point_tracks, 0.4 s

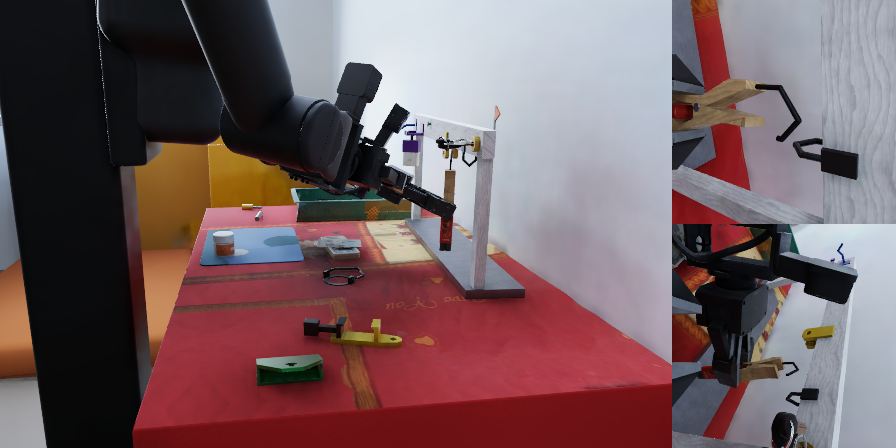R 80 -68 878, 53 16 83, 80 24 -55, 37. L 190 -26 975, 89 45 -10, -18 13 -98, 26. Camera 334, 0 -97 -24
0: (348.2, 160.6, 0.778)
1: (372.2, 177.0, 0.893)
2: (403.0, 184.1, 0.862)
10: (383.4, 178.6, 0.987)
11: (445.4, 210.3, 0.953)
12: (445.1, 207.6, 0.997)

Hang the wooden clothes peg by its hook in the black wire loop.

0: (348.2, 160.6, 0.778)
1: (371.9, 176.9, 0.894)
2: (403.3, 184.1, 0.861)
10: (400.3, 177.3, 0.979)
11: (463.0, 208.7, 0.960)
12: (462.3, 207.2, 0.979)
